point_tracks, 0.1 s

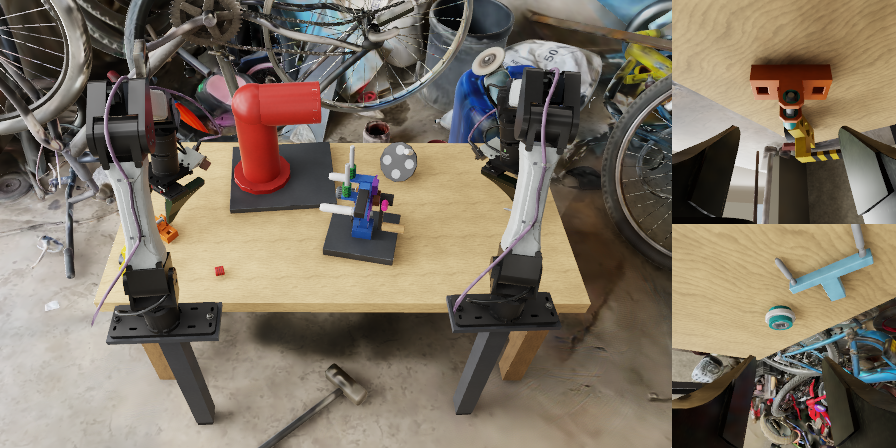R 441 -64 1290, 20 79 59, 80 -47 36, 58. L -405 -36 1262, -10 75 66, 81 45 -39, 86. Camera 1402, 0 -66 -75
0: (526.2, 151.6, 1.220)
1: (514.4, 203.9, 1.276)
2: (537.2, 188.8, 1.304)
10: (151.6, 165.1, 1.183)
11: (174.1, 218.6, 1.242)
12: (142.2, 198.3, 1.282)

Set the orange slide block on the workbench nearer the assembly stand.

0: (528.9, 157.8, 1.218)
1: (518.9, 211.7, 1.264)
2: (541.3, 197.3, 1.295)
10: (151.5, 165.3, 1.183)
11: (174.3, 218.9, 1.241)
12: (141.9, 198.6, 1.282)
